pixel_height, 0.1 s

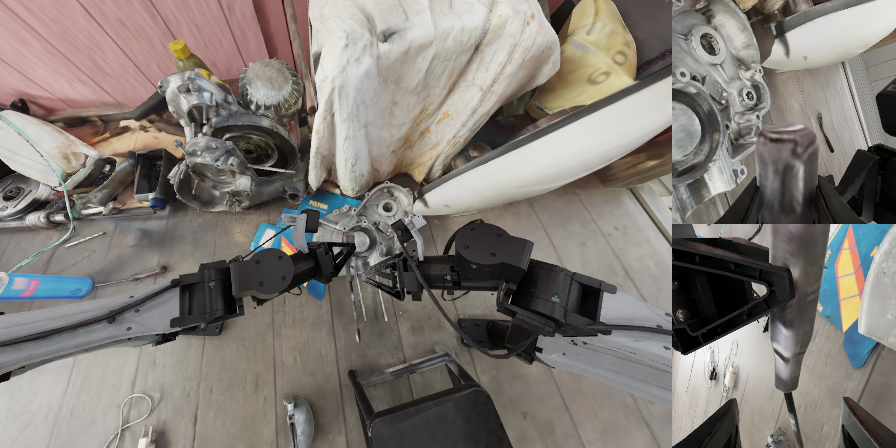R 67 386 37, -89 46 4, 45 82 35, 51. L 14 390 89, 81 39 44, 52 -82 -22, 26. Camera 612, -2 94 34, 100 2 0

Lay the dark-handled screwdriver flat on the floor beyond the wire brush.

R371273224499500501501 L346248221500500500474
